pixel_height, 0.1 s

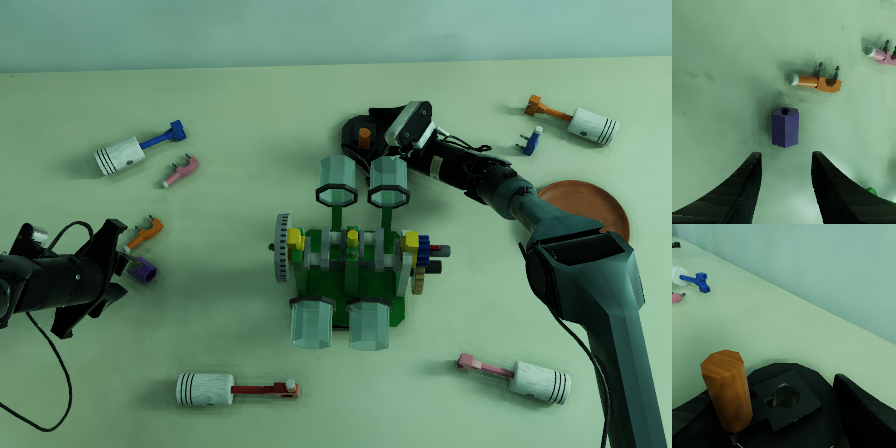R 35 838 574, -81 25 54, 56 0 83, 74. L -297 791 312, 28 87 41, 50 -50 71, 39. Camera 855, -1 90 44, 100 1 0

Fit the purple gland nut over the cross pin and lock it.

R364132017500500500460 L126275057500500500499
